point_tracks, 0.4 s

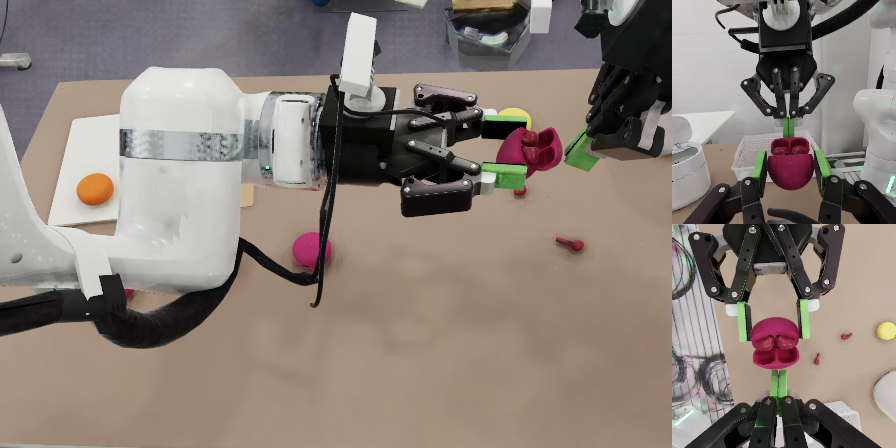R 209 -60 572, -24 56 79, 19 -78 60, 2. L 155 -61 582, 98 7 -17, -16 78 -60, 49. Camera 694, -8 -62 -78
0: (674.7, 44.2, 0.477)
1: (584.1, 162.8, 0.565)
2: (583.2, 144.1, 0.579)
10: (378.1, 145.2, 0.603)
11: (516.7, 182.5, 0.561)
12: (516.8, 124.5, 0.603)

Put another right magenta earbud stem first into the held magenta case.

0: (687.2, 71.1, 0.491)
1: (574.0, 179.9, 0.571)
2: (572.0, 148.2, 0.593)
10: (377.8, 133.4, 0.593)
11: (516.1, 163.9, 0.573)
12: (516.3, 139.8, 0.591)
